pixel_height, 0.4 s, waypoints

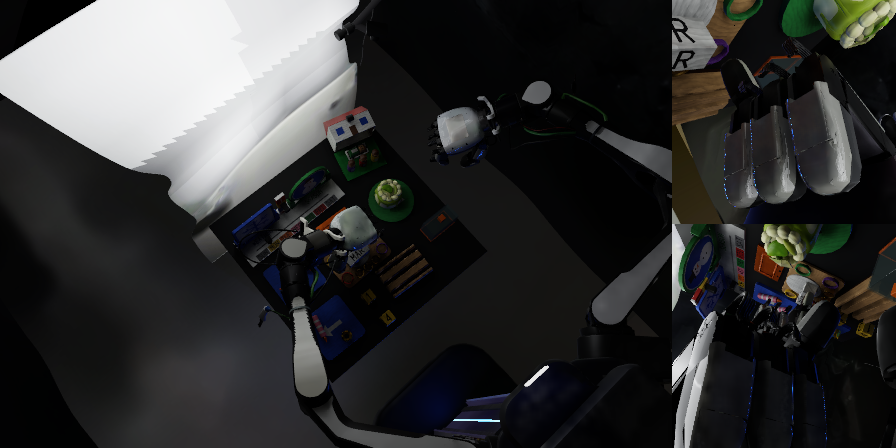R 266 1231 505, -3 79 -62, 100 0 -5, 24, tips 40 96 67, 43 46 72, 23 74 5, 38 72 -9, 49 71 -26. L 42 1343 325, 36 83 -43, 76 1 65, 76, tips 30 -123 77, 31 -22 80, 17 -76 7, 31 -76 -4, 42 -79 -24. Camera 1392, 0 96 28, 100 0 0

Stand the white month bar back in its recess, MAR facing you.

R455162161500500500504t500499500i500500500 L355248053501501500504t500501500i500499500
